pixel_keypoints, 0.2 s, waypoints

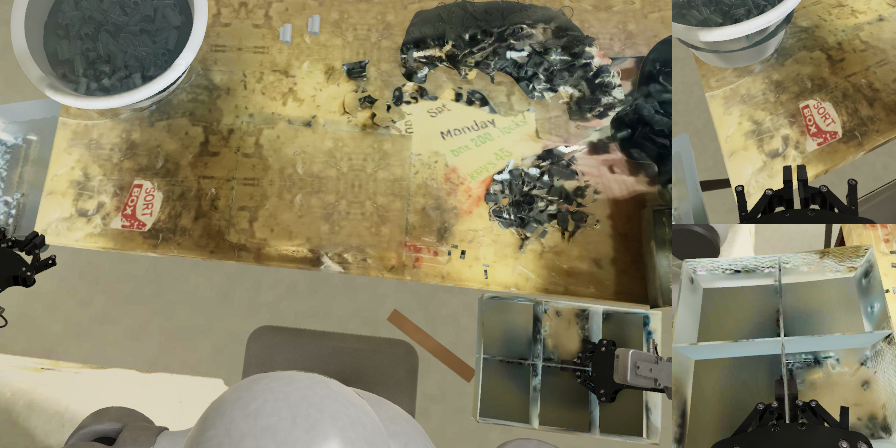R 356 217 882, -71 6 70, 11 -97 20, 3. L -437 25 841, 37 -58 73, 89 45 -9, 4. Camera 958, 0 -21 -98

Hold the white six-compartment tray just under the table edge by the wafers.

R812729520728723518728706517 L139609501207530501197521500
